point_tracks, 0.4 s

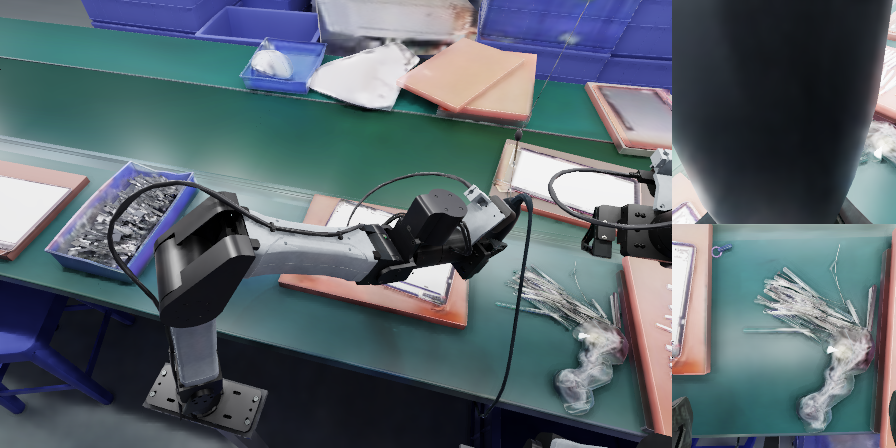R 410 35 514, 11 24 96, 97 17 -15, 98. L 273 26 633, 88 -8 46, 37 71 -60, 34. Camera 719, 0 -64 -76
0: (698.2, 229.7, 0.399)
1: (581.0, 241.4, 0.523)
2: (672.4, 256.5, 0.505)
10: (440.9, 246.3, 0.577)
11: (502.8, 250.8, 0.616)
12: (483.2, 227.8, 0.649)

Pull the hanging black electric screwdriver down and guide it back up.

0: (698.2, 229.7, 0.398)
1: (580.8, 241.4, 0.523)
2: (672.4, 256.6, 0.505)
10: (443.0, 238.2, 0.559)
11: (502.8, 232.4, 0.603)
12: (495.1, 223.8, 0.615)
